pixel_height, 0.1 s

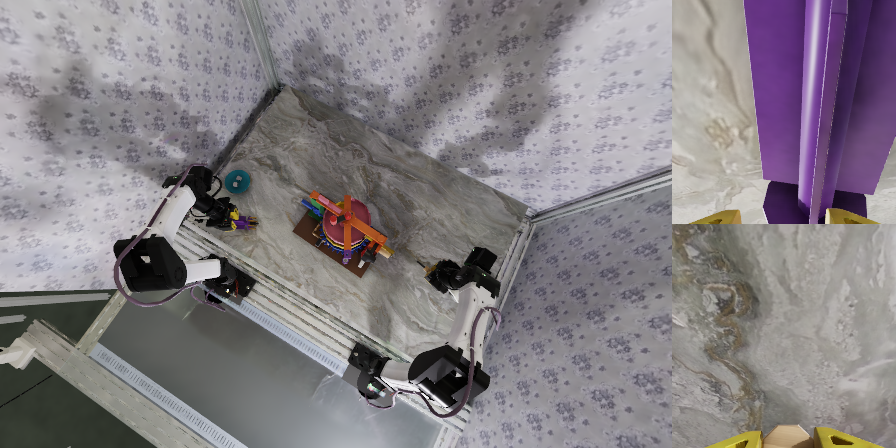R 322 875 34, -18 97 18, -68 1 -73, 15. L -357 876 210, 27 95 -18, 5 17 98, 26. Camera 942, 0 97 23, 100 0 0

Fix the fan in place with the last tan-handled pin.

R432273067500500500485 L237219057507500500501
